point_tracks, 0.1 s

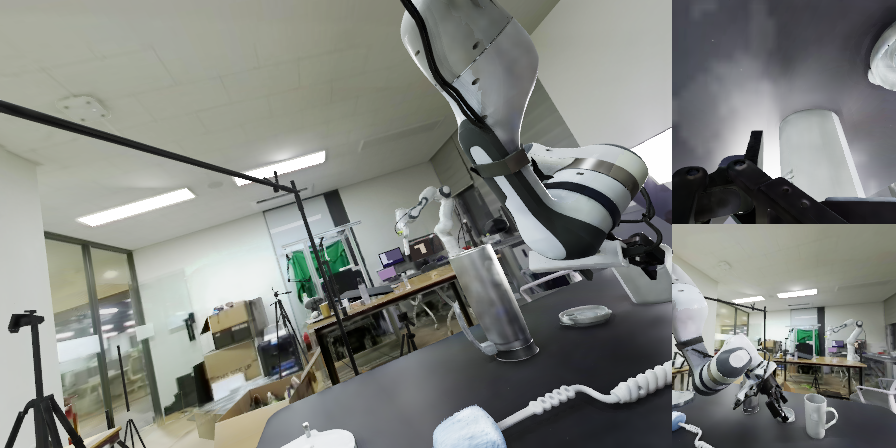R 567 106 532, 74 65 18, -40 21 89, 89. Camera 263, -34 -92 21
0: (586.1, 238.9, 0.511)
1: (661.0, 276.2, 0.484)
2: (586.8, 278.0, 0.581)

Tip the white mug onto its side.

0: (593.7, 247.6, 0.497)
1: (663.1, 270.3, 0.494)
2: (588.3, 277.8, 0.582)
